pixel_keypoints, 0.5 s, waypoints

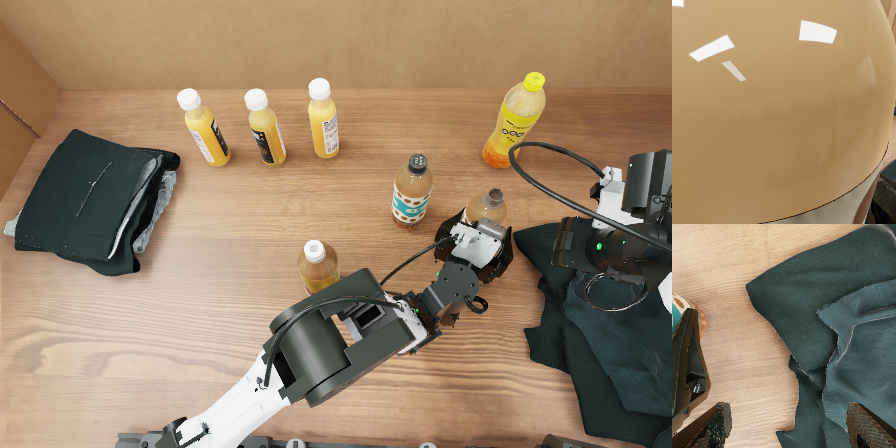R 355 39 611, 15 7 99, 96 24 -16, 59. L 260 -2 731, 52 -76 38, 85 45 -27, 78. Camera 752, -6 -44 -89

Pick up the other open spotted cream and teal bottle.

R784538500712529501772550499 L615583519660516528627491514
